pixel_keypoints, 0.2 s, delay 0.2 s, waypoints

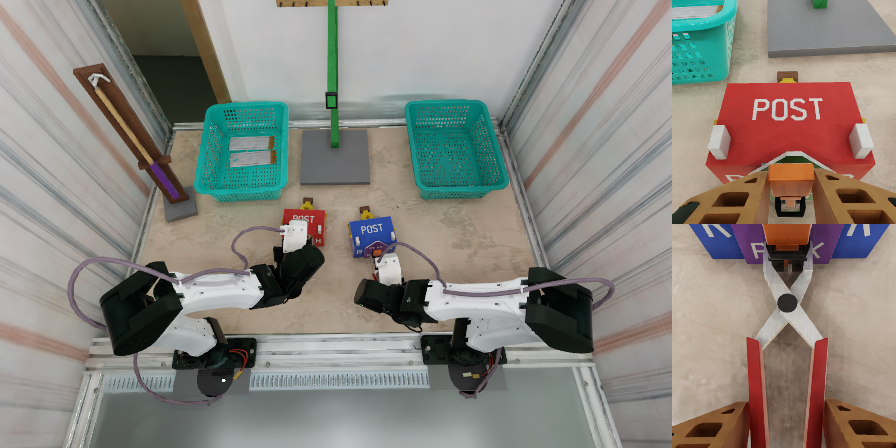R 124 164 956, -9 -10 99, 98 -16 8, 34. L -95 38 956, 4 -55 83, 100 3 -3, 19. Camera 950, -1 -49 -87

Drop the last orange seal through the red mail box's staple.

R559615500544594501551592498 L459566506469523507460522506
